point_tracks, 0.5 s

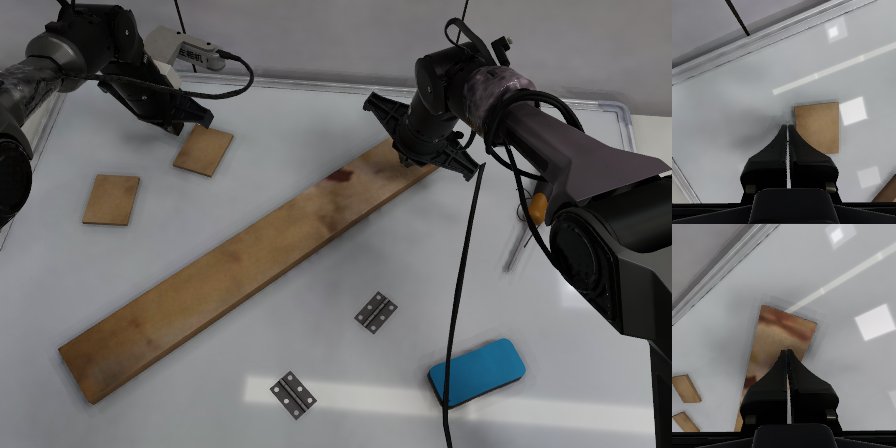R 102 -93 798, -8 25 97, 81 58 -9, 0. L -233 -144 839, 10 29 95, 92 34 -20, 0. Camera 704, 0 -49 -87
0: (430.7, 119.2, 0.682)
1: (404.3, 151.9, 0.798)
2: (416.2, 160.3, 0.797)
10: (140.1, 80.4, 0.725)
11: (180.7, 126.4, 0.837)
12: (168.8, 122.2, 0.841)

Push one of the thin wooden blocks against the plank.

0: (418.8, 128.0, 0.699)
1: (392.3, 157.4, 0.816)
2: (403.6, 165.9, 0.815)
